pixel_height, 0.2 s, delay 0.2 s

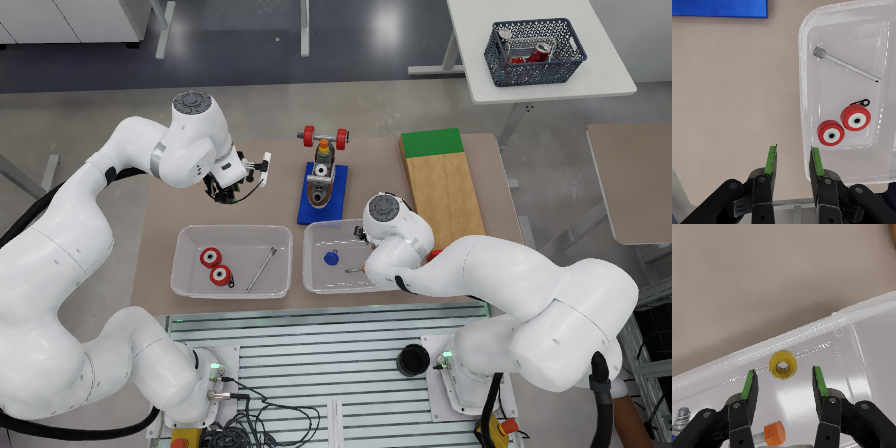R 133 1137 477, 7 98 16, 96 -2 -27, 52. L -260 925 525, 0 100 0, -11 0 -99, 32. Camera 1179, 1 90 43, 100 -1 0

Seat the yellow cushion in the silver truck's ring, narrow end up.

R377244031499500499499 L234195254500500500501
